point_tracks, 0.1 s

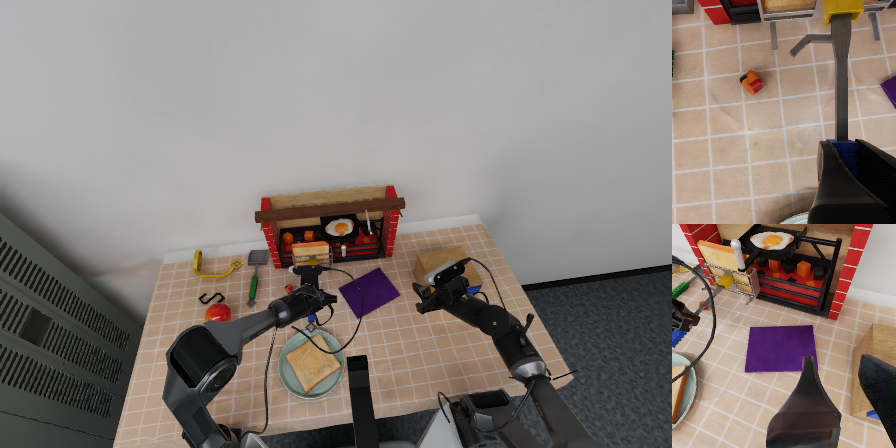R 219 150 800, -41 -19 89, 86 -39 31, 36. L -70 216 936, -1 21 98, 100 0 1, 18. Camera 939, -3 -65 -76
0: (460.7, 304.2, 0.693)
1: (415.3, 289.5, 0.791)
2: (432.9, 279.3, 0.809)
10: (309.0, 299.4, 0.819)
11: (318.5, 298.5, 0.936)
12: (305.4, 298.6, 0.936)

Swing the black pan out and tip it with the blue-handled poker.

0: (460.7, 304.2, 0.693)
1: (415.4, 289.5, 0.791)
2: (432.8, 279.3, 0.809)
10: (310.8, 299.4, 0.823)
11: (318.0, 298.7, 0.941)
12: (311.1, 298.7, 0.941)
